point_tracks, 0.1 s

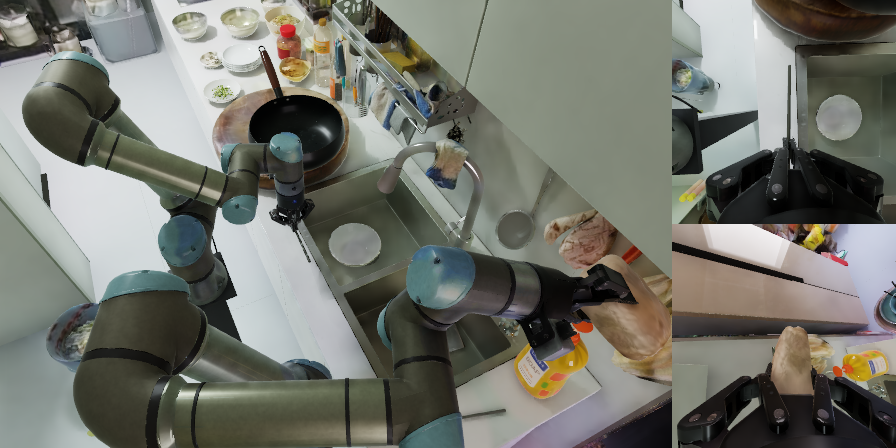R 394 118 664, 91 19 37, -40 60 69, 54. L -122 6 1338, 0 62 78, 92 -30 24, 5. Camera 1334, 0 -62 -79
0: (547.9, 295.3, 0.620)
1: (631.3, 293.4, 0.639)
2: (589.3, 317.7, 0.690)
10: (290.9, 198.6, 1.244)
11: (298.2, 224.8, 1.341)
12: (290.0, 227.4, 1.335)

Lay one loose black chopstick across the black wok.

0: (547.9, 295.2, 0.620)
1: (621.0, 299.3, 0.651)
2: (598.2, 312.5, 0.678)
10: (291.0, 197.3, 1.240)
11: (297.5, 223.9, 1.337)
12: (291.0, 226.0, 1.332)
